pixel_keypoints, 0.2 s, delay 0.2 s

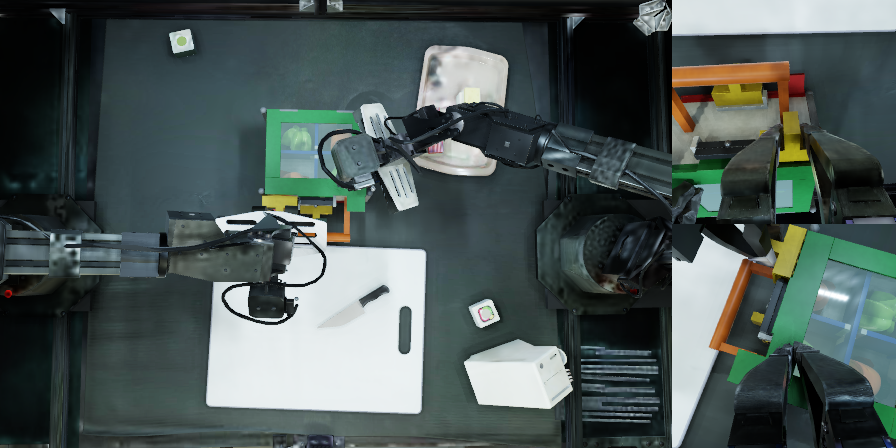R 10 -66 745, -66 27 70, -33 -94 5, 0. L -87 -14 763, -1 -19 98, -100 -2 -2, 11. Camera 856, 2 -7 -100

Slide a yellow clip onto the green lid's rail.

R565390510510442511505425511 L438509500440486500453486500
